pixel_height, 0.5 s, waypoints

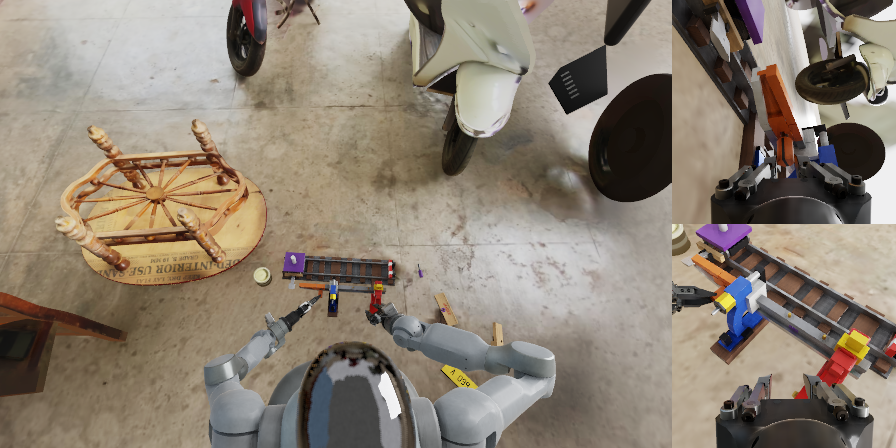R 123 1388 351, -33 82 47, 82 0 58, 35. L -88 1463 419, 72 18 67, 27 -96 -2, 19. Camera 1541, -1 88 47, 100 1 0

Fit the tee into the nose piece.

R370308152500500500501 L319295079500500500481
